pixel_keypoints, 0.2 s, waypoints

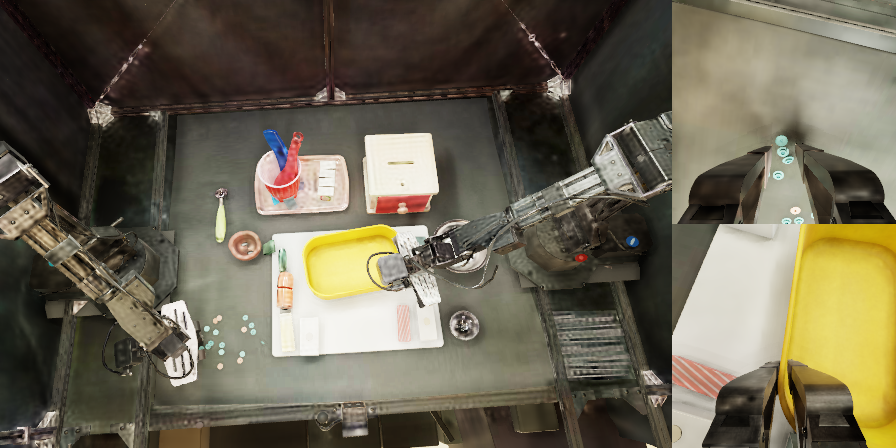R 109 130 941, -53 45 72, -33 -89 32, 5. L -283 255 925, 1 36 93, -27 -90 35, 19. Camera 976, -1 -36 -93

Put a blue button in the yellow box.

R589558502553597503550584501 L344674502362668503365701500
